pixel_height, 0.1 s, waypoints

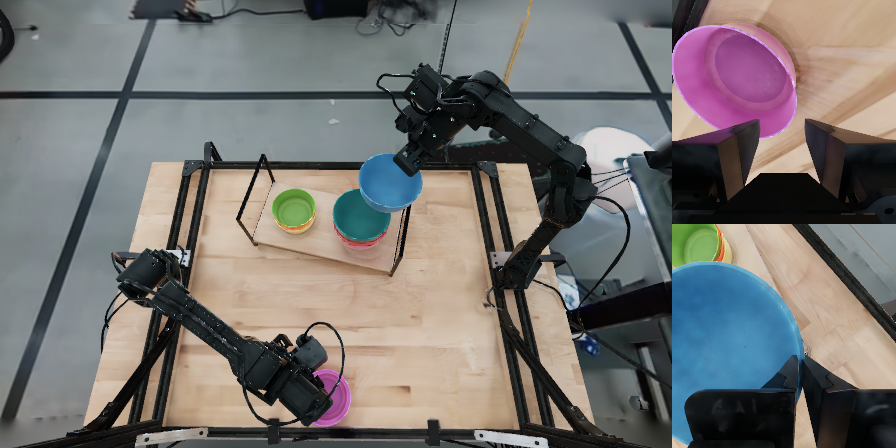R 170 667 467, -31 95 7, 64 15 76, 2. L -62 853 8, 34 94 0, -62 23 75, 35. Camera 932, 0 91 42, 100 0 0

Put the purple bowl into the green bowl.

R383177246497500499498 L311376080500500500501
